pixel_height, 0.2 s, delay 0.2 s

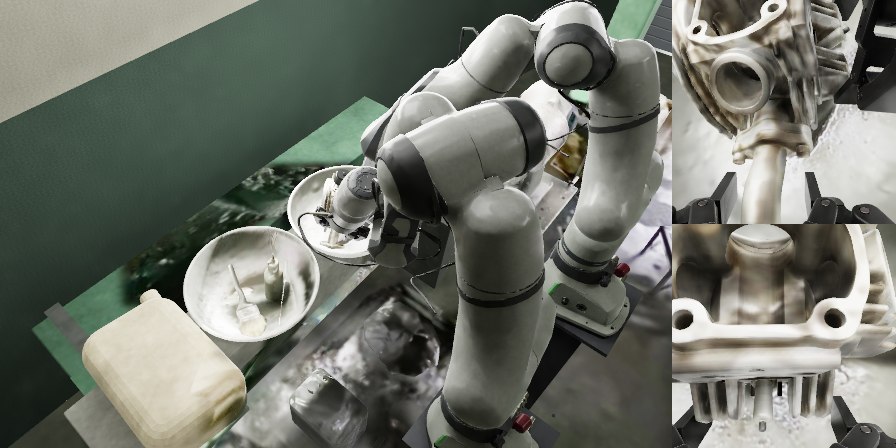R 82 1033 922, -45 89 -1, 26 14 96, 85. L 0 988 827, -15 90 41, 92 28 -29, 53. Camera 1070, 0 76 65, 100 0 0

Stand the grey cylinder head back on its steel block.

R370212055 L336230102498498488500
